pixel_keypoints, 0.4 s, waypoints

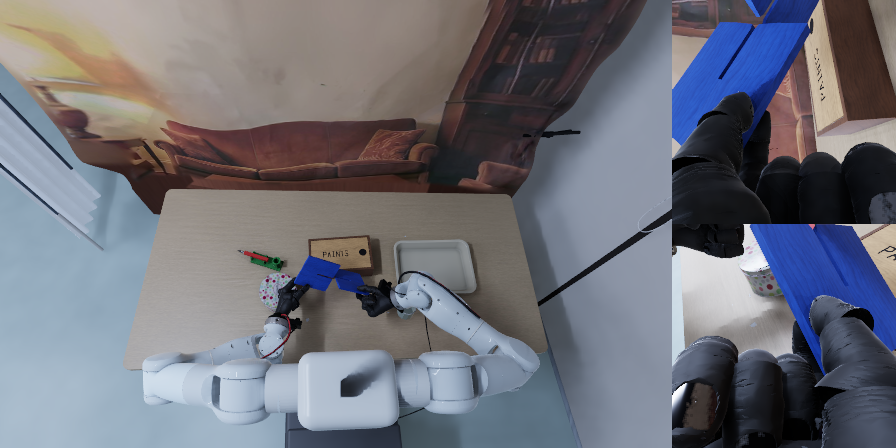R 76 232 1320, -59 -52 61, 44 -85 -29, 7, tips 15 -139 183, 9 -156 184, -6 -135 119, 4 -134 105, 26 -135 103. L -102 200 1290, 72 -69 -12, -30 -45 84, 6, tips 25 144 185, 23 161 180, -2 143 106, 14 142 90, 39 133 86. Camera 1410, 0 -50 -87

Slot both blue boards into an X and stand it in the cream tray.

R544628499519600498521594501t500500500i500500500m500500500 L448623501471586499472589506t500500500i500500500
